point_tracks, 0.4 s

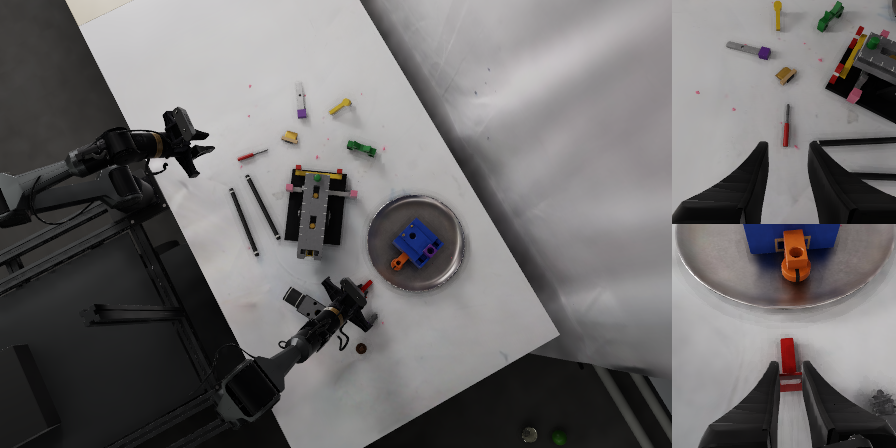R 64 175 1394, 51 -35 78, 67 73 -11, 16. L -311 -194 1284, 61 -15 78, 41 90 -14, 29. Camera 1442, 0 -16 -99
0: (336.8, 314.1, 1.300)
1: (356.0, 286.4, 1.396)
2: (365.3, 296.7, 1.392)
10: (162.3, 144.8, 1.191)
11: (209.4, 151.8, 1.281)
12: (201.7, 133.8, 1.288)

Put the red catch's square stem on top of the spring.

0: (337.3, 313.9, 1.269)
1: (359.6, 287.4, 1.362)
2: (364.6, 293.9, 1.361)
10: (162.3, 144.7, 1.191)
11: (209.4, 151.8, 1.281)
12: (201.6, 133.7, 1.288)
